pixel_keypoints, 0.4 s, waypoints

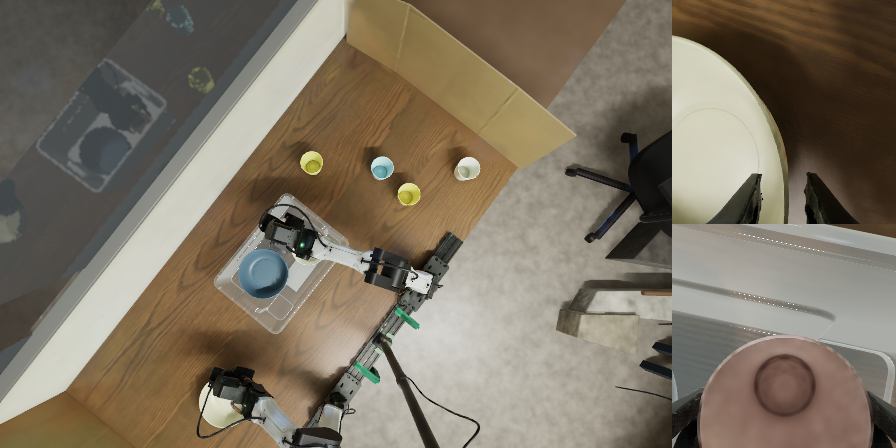R -185 20 1354, -43 -15 89, 45 -89 7, 77. L -346 516 1343, -51 11 85, 30 -91 30, 25. Camera 1443, 0 -7 -100

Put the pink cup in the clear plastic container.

R457518500439526501451492500 L408742497399716498393742496
